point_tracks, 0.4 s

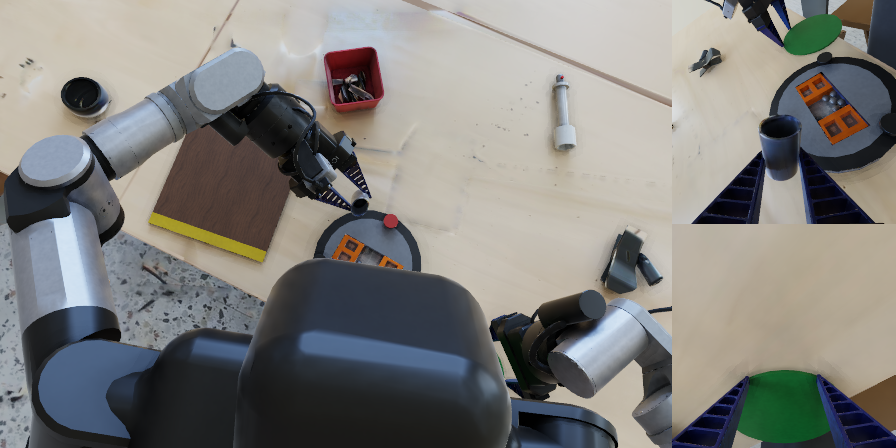R 272 227 942, -12 26 96, 37 91 -20, 70. L 38 -37 917, 68 62 40, -73 65 22, 33. Camera 983, 0 -22 -98
0: (531.5, 358.0, 0.827)
1: (487.9, 334.7, 0.951)
2: (510.9, 386.3, 0.933)
10: (307.6, 151.4, 0.869)
11: (347.4, 211.7, 0.923)
12: (371.3, 190.1, 0.911)

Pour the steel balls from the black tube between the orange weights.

0: (531.6, 358.0, 0.827)
1: (488.0, 334.7, 0.951)
2: (510.9, 386.2, 0.933)
10: (288.8, 153.6, 0.893)
11: (345.9, 199.6, 0.928)
12: (352.7, 189.5, 0.927)
